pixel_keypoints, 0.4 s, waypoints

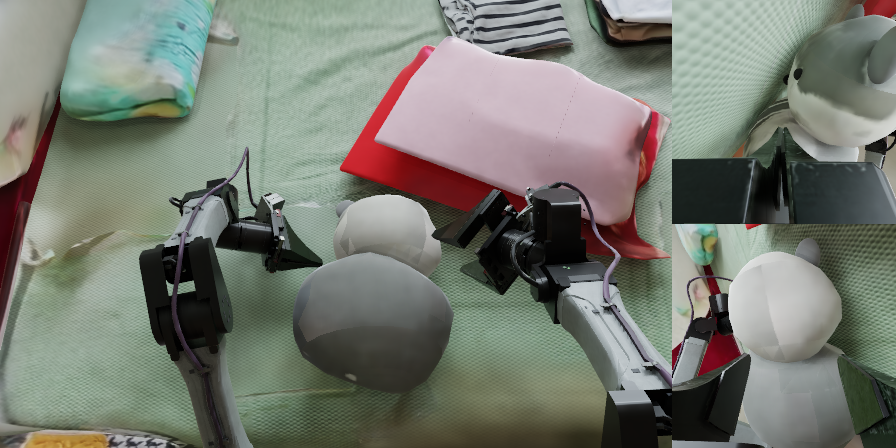R 193 42 884, -48 -23 85, 59 64 50, 87. L -39 66 1010, 92 16 37, 36 -73 -58, 0. Camera 960, -12 -47 -87

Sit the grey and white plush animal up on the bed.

R671572502599508497629568500 L418542501483550495480562495
